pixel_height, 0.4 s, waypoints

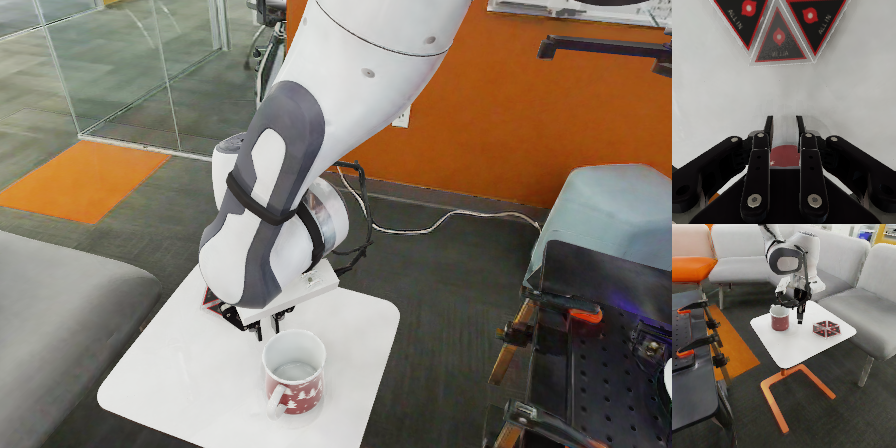R -85 587 465, 3 100 -1, 87 -2 50, 26. Camera 632, 3 61 79, 100 -5 0

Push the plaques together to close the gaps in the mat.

R262333019501499503501
